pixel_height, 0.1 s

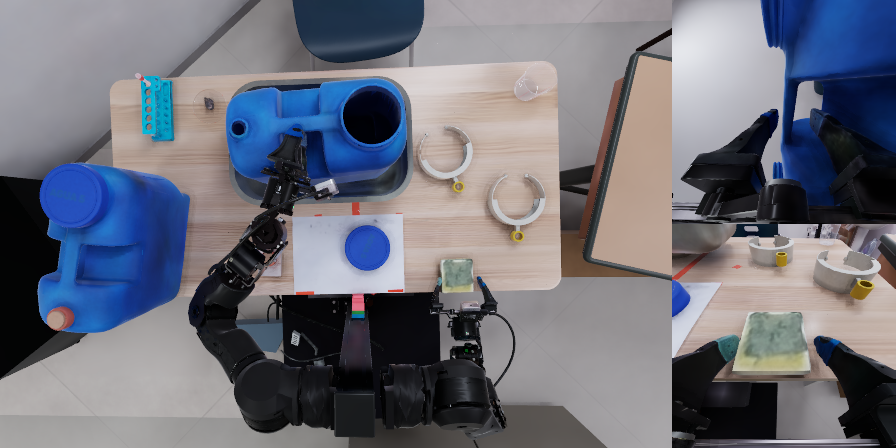R 270 1188 -175, -3 37 93, 100 -1 3, 93. L -103 818 149, 27 7 96, 1 100 -7, 39. Camera 1214, -4 100 -3, 100 4 0

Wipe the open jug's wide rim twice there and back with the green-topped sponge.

R459280025499498501501 L300130396500500500499
